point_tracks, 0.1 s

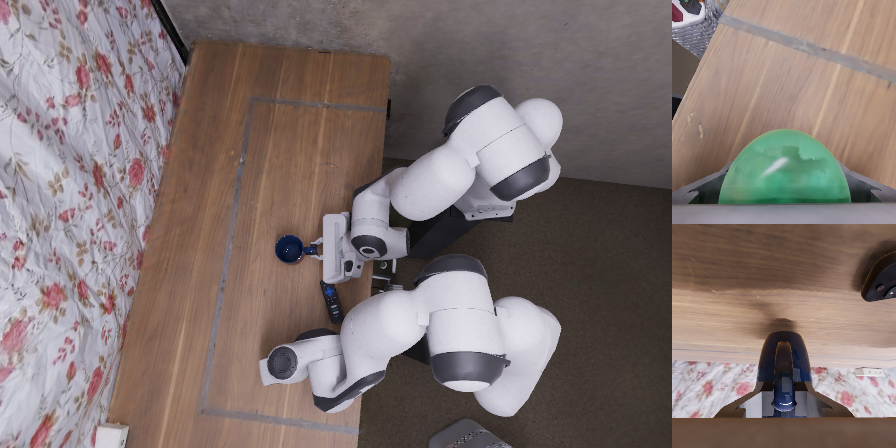R -63 77 1162, -90 11 43, 1 98 -22, 16. L -100 401 1118, 6 35 93, -97 25 -3, 63. Camera 1252, 0 -25 -97
0: (351.7, 246.6, 1.110)
1: (314.6, 243.9, 1.166)
2: (314.5, 255.9, 1.158)
10: (294.2, 364.3, 1.006)
11: (286.6, 369.0, 1.117)
12: (315.1, 361.2, 1.120)

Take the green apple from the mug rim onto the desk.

0: (354.7, 246.1, 1.121)
1: (318.1, 247.4, 1.176)
2: (318.2, 253.9, 1.171)
10: (291.4, 362.7, 1.022)
11: (284.4, 370.1, 1.129)
12: (310.7, 362.3, 1.134)
